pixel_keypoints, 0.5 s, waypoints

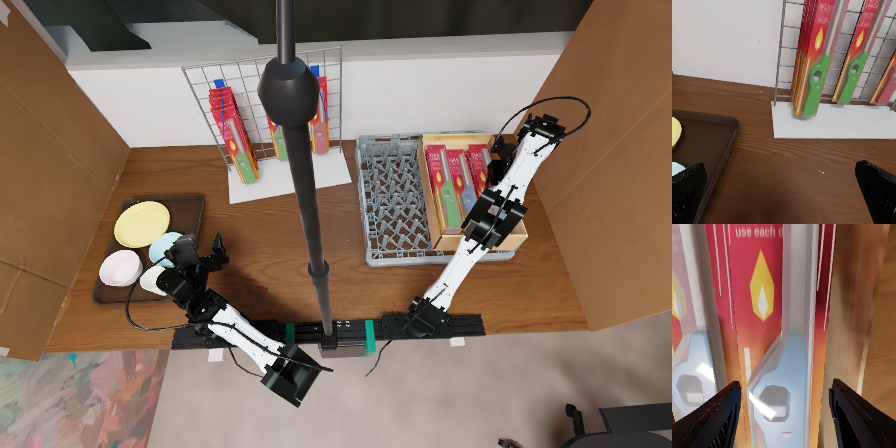R 487 -120 958, 1 35 94, 100 -1 -1, 54. L -365 43 872, -10 -79 60, 99 -16 -6, 91. Camera 976, -1 -49 -87

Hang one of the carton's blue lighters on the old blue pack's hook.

R679414506646442508673442506 L361581500388518500349528500
